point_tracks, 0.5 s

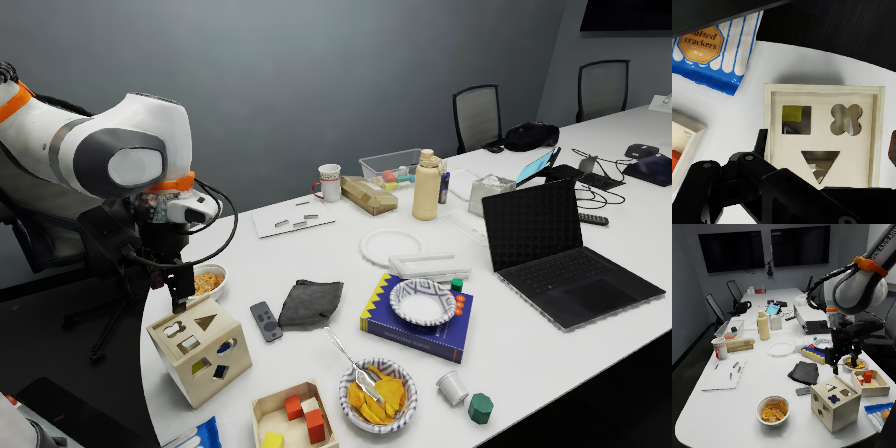R -303 137 592, -15 92 37, -73 -35 59, 87. Camera 649, -5 -86 -52
0: (165.4, 239.9, 0.548)
1: (181.4, 315.2, 0.560)
2: (155.9, 286.1, 0.623)

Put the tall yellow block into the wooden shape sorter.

0: (163.9, 240.9, 0.537)
1: (181.0, 318.1, 0.546)
2: (156.5, 289.2, 0.612)
